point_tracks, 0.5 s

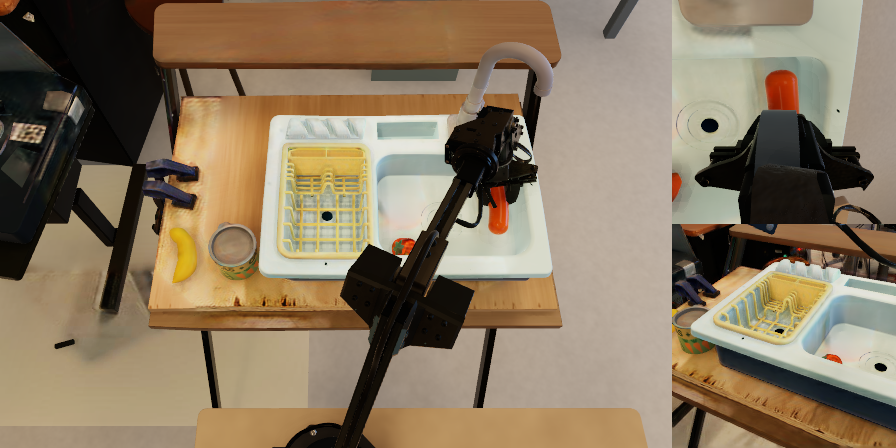R 227 -43 766, 27 46 85, 96 -11 -25, 21. Camera 723, 0 -44 -90
0: (495.5, 144.4, 0.664)
1: (482.1, 195.4, 0.771)
2: (512.3, 191.8, 0.761)

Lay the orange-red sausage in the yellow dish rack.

0: (499.6, 135.2, 0.643)
1: (493.8, 185.3, 0.749)
2: (508.9, 183.5, 0.744)
